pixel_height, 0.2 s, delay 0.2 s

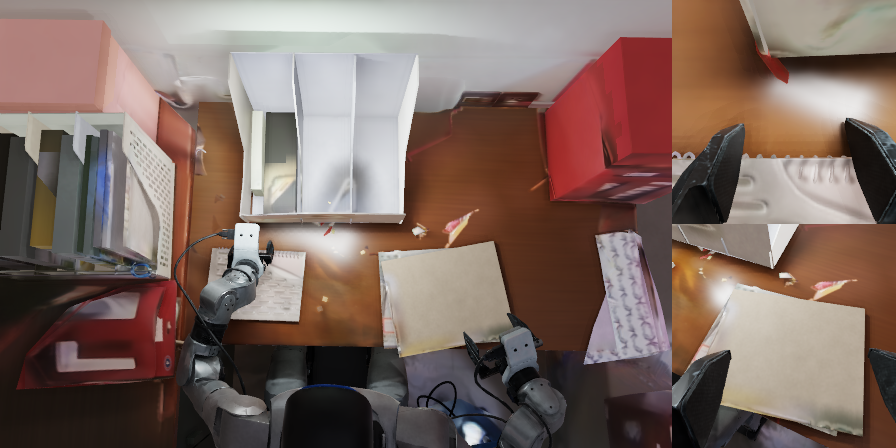R 276 993 -1, -32 59 74, 93 4 37, 82. L -178 1165 176, 3 80 60, 100 0 -5, 57. Camera 1176, 0 98 19, 100 0 0

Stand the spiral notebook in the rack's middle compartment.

L254270008477499501499
